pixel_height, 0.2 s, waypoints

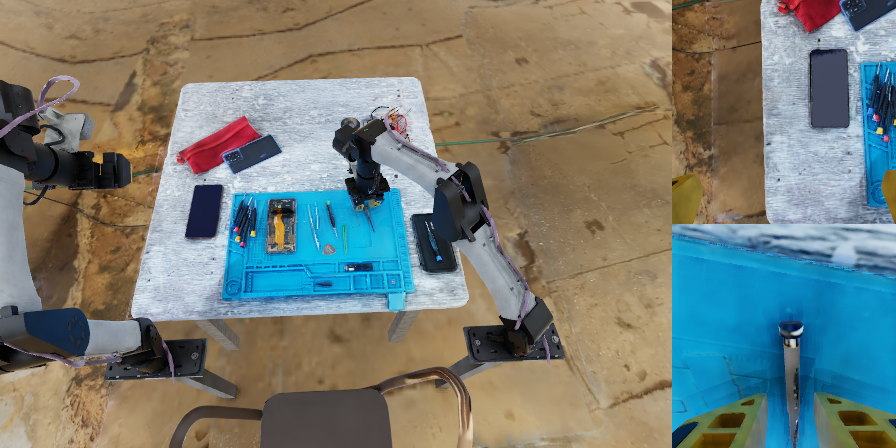R 82 852 543, 2 100 -9, 97 0 25, 24. L -445 566 425, 0 87 49, 100 -2 4, 94. Camera 876, 0 87 49, 100 0 0

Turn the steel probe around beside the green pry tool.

R366207015499500499501 L096176311
